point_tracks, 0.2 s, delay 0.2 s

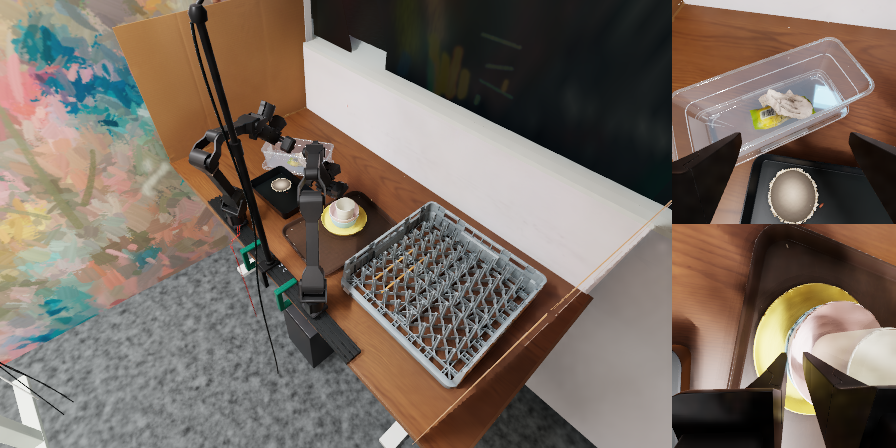R -13 -112 1435, 36 55 75, 72 35 -60, 13. L -217 -340 1518, 42 11 90, 78 47 -42, 86. Camera 1100, 0 -67 -75
0: (321.0, 176.3, 1.346)
1: (329.9, 194.7, 1.445)
2: (335.8, 197.1, 1.425)
10: (268.1, 134.4, 1.410)
11: (293.9, 148.5, 1.496)
12: (276.0, 139.2, 1.540)

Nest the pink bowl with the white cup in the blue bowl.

0: (318.2, 165.7, 1.316)
1: (327.5, 185.3, 1.415)
2: (333.5, 187.7, 1.395)
10: (268.1, 134.4, 1.410)
11: (294.0, 148.6, 1.496)
12: (275.9, 139.2, 1.540)
